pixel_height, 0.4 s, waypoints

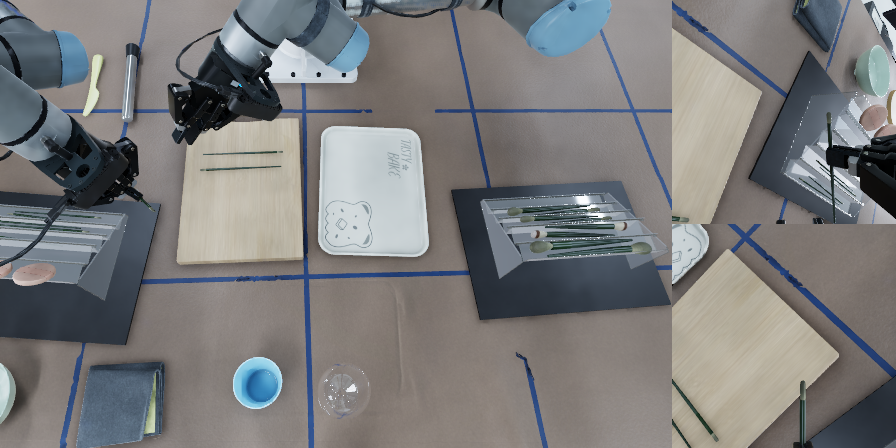R -298 654 340, 26 96 5, -63 21 -74, 4. L -215 609 427, -60 72 -35, -62 -70 -36, 22. Camera 808, 5 91 41, 100 -6 0

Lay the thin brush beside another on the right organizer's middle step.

R063217112465449525496 L185135199500500500499
